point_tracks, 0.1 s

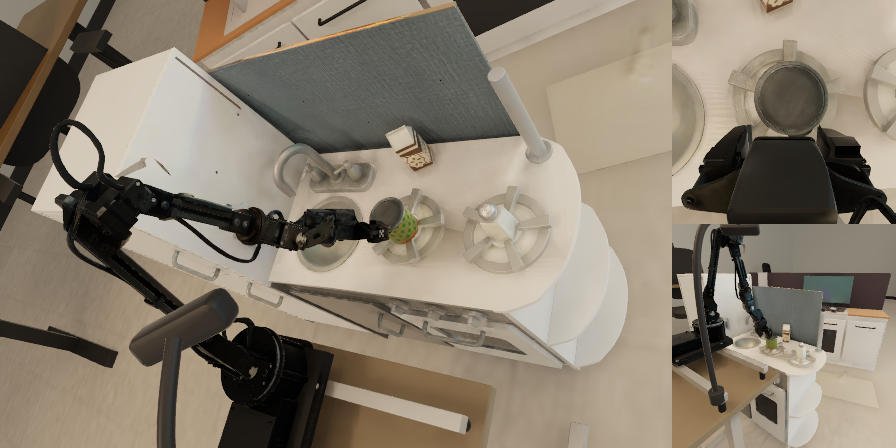R 53 11 790, 70 -4 71, 72 5 -70, 55. Camera 700, -58 -39 -72
0: (314.7, 235.3, 0.705)
1: (352.1, 229.6, 0.816)
2: (387.7, 232.4, 0.764)

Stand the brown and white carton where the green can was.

0: (313.2, 199.4, 0.696)
1: (349.7, 203.0, 0.810)
2: (386.6, 199.4, 0.757)
